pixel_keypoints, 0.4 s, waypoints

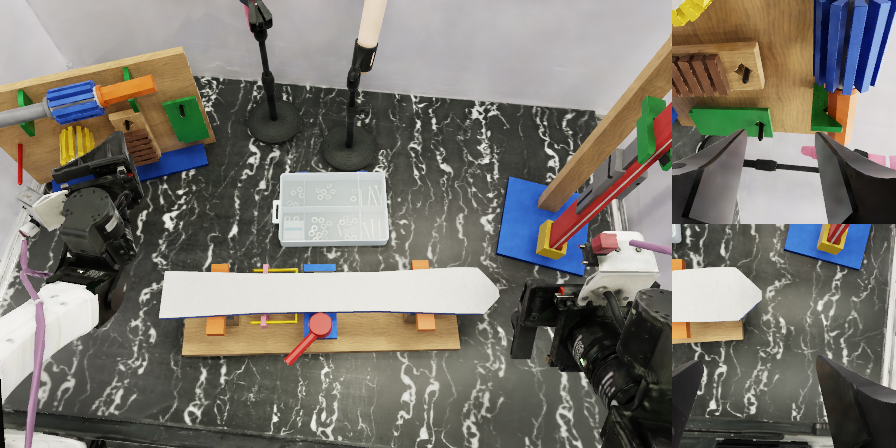R 265 111 620, 0 -43 90, 100 1 1, 85. L -340 -114 801, -37 -78 50, 5 -55 -83, 51. Camera 893, 1 -41 -91

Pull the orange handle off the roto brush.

R763741500672635500761637500 L296459483276339467292385480
